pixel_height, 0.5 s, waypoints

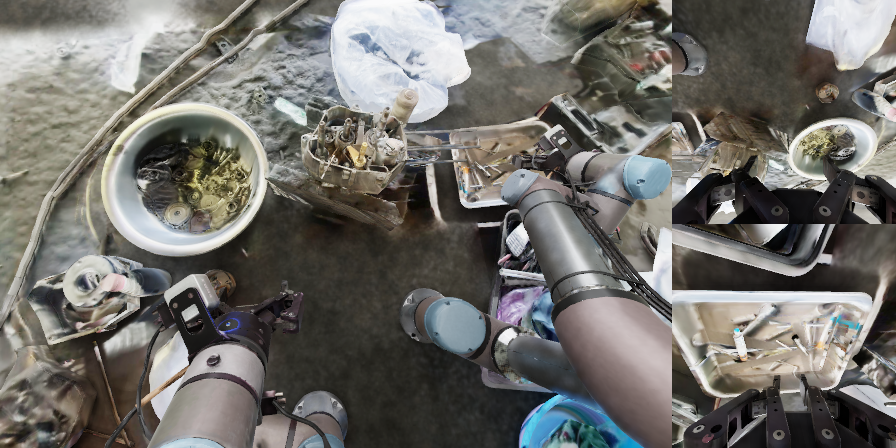R 550 762 327, -13 86 49, -99 -8 -13, 29. L -105 491 -15, -5 89 46, -100 -1 -9, 87. Camera 899, 5 98 18, 100 -5 0

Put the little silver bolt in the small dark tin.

R483157266484458479501 L255289409500500500501
